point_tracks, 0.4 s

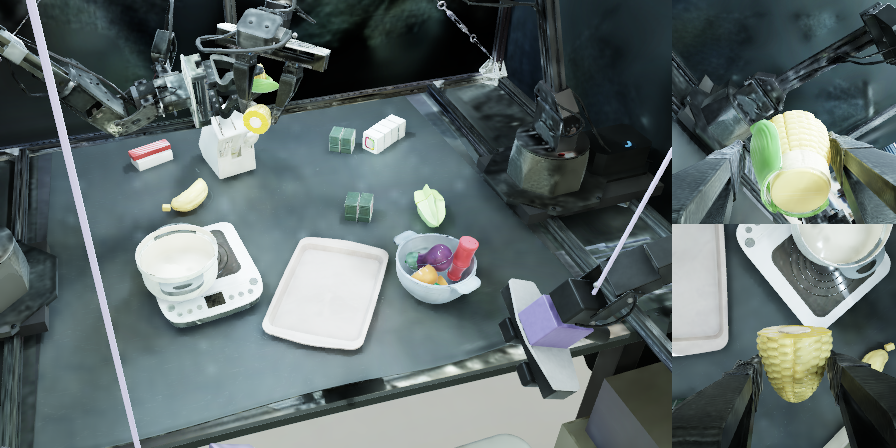R -105 -154 968, -23 91 33, -96 -27 7, 32. L -123 -224 1076, 92 -32 22, 10 -36 -93, 40. Camera 744, 0 -78 -62
0: (278.1, 27.2, 0.928)
1: (278.4, 118.7, 0.966)
2: (242.8, 109.1, 0.970)
10: (182.0, 101.2, 1.050)
11: (256.8, 68.7, 1.048)
12: (257.2, 90.0, 1.104)

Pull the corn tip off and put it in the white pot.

0: (219.3, 97.5, 0.945)
1: (206.0, 181.9, 0.978)
2: (192.1, 179.3, 0.970)
10: (181.6, 101.0, 1.049)
11: (256.1, 74.9, 1.069)
12: (257.8, 85.7, 1.083)
